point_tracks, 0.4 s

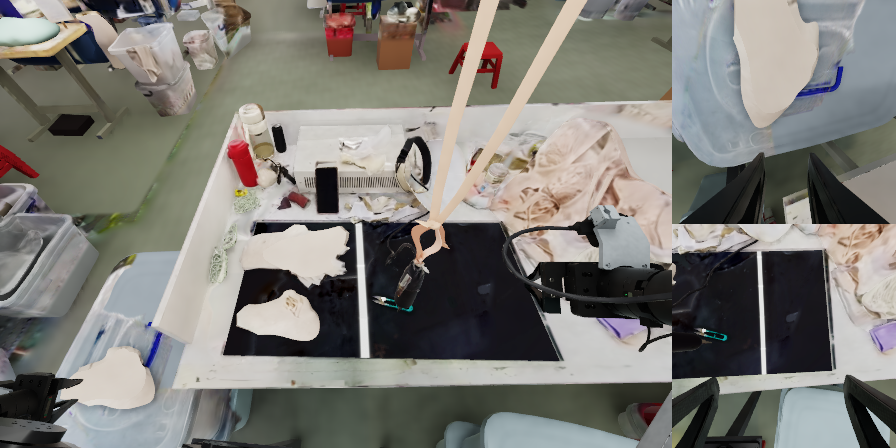R 352 92 413, 7 12 99, 100 1 -7, 98. L -562 357 572, 7 30 95, 3 -96 29, 35. Camera 716, -3 -60 -80
0: (650.5, 294.9, 0.294)
1: (525.1, 283.0, 0.417)
2: (606.7, 284.6, 0.409)
10: (0.8, 413.1, 0.458)
11: (75.5, 377.5, 0.580)
12: (67.3, 407.0, 0.564)

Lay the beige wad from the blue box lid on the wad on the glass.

10: (1.0, 419.2, 0.485)
11: (71.9, 381.7, 0.608)
12: (65.0, 409.9, 0.594)
